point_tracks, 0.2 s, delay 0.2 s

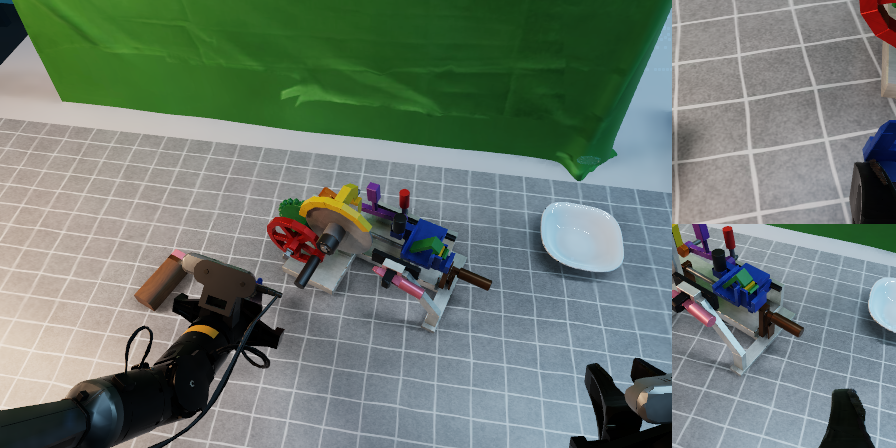R 249 135 419, -2 -41 91, 99 -11 -3, 31. L -122 103 678, 21 -27 94, 94 30 -13, 12. Camera 661, 0 -58 -82
0: (726.2, 509.4, 0.310)
1: (592.4, 381.4, 0.420)
2: (651.3, 375.5, 0.418)
10: (210.4, 338.6, 0.565)
11: (260.0, 300.6, 0.676)
12: (238.8, 293.3, 0.680)

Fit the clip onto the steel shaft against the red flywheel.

0: (721.7, 510.5, 0.312)
1: (589.1, 384.9, 0.423)
2: (645.9, 379.0, 0.422)
10: (236.8, 317.5, 0.608)
11: (279.3, 275.6, 0.713)
12: (268.4, 267.6, 0.713)
